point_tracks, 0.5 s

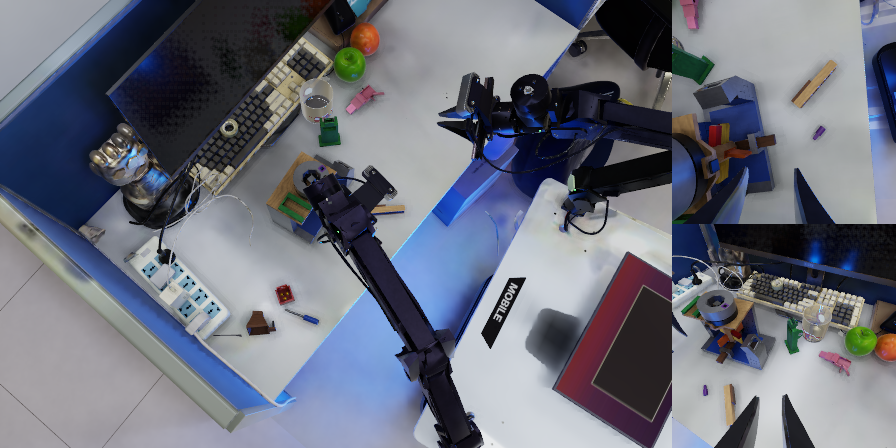R 211 -202 1146, -86 -6 50, 22 -94 27, 15. L 35 -31 1210, 15 -18 97, 70 71 2, 31. Camera 1332, 0 -27 -96
0: (507.2, 118.0, 1.085)
1: (443.2, 128.0, 1.141)
2: (446.3, 111.9, 1.150)
10: (345.2, 218.7, 1.093)
11: (361.9, 217.5, 1.210)
12: (344.6, 200.0, 1.209)

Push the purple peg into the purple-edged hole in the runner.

0: (507.3, 118.0, 1.085)
1: (443.3, 128.2, 1.141)
2: (446.4, 111.9, 1.151)
10: (364.1, 211.5, 1.127)
11: (368.1, 226.8, 1.245)
12: (356.7, 206.1, 1.248)
